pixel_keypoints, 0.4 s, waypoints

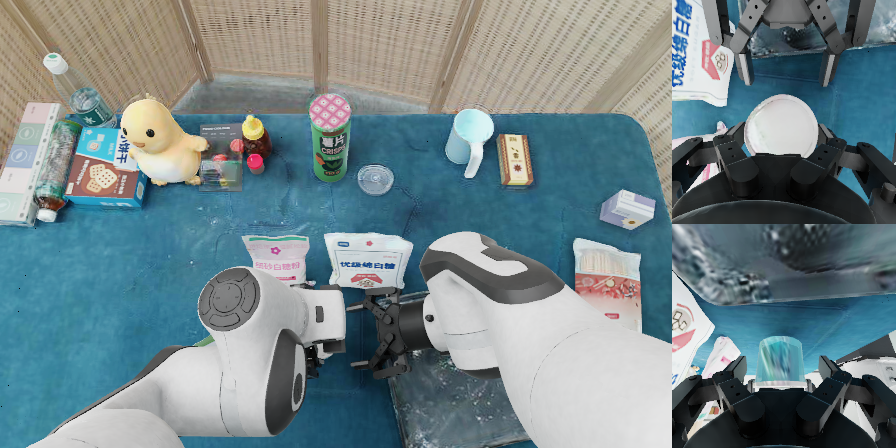R 31 195 785, -79 28 54, 7 93 -37, 85. L -34 188 768, 24 34 91, 6 93 -36, 79. Camera 872, 0 -36 -93

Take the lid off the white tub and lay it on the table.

R557654533497623530502716530 L459651519481691526480639507
